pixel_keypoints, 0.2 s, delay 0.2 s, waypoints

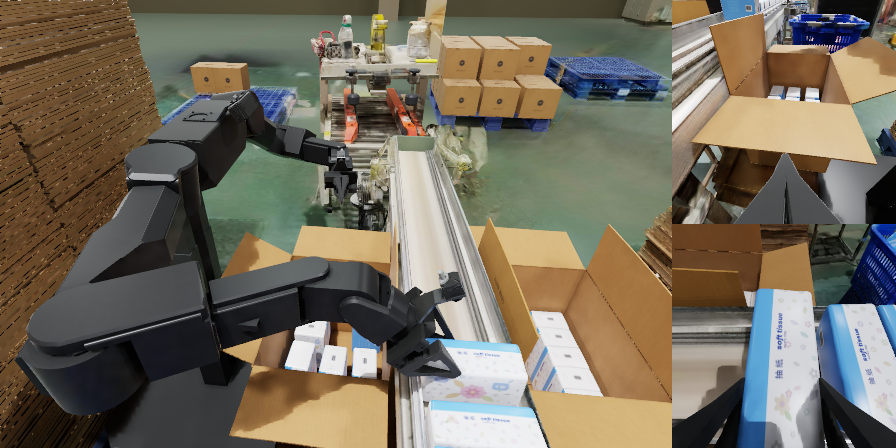R 161 186 542, 79 56 25, -11 52 -84, 56. L 17 -71 1118, 2 76 -65, -100 1 -2, 0. Camera 933, 0 -83 -56

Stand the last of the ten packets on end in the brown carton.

R477569447545594461558608519 L504423499502464500509464500
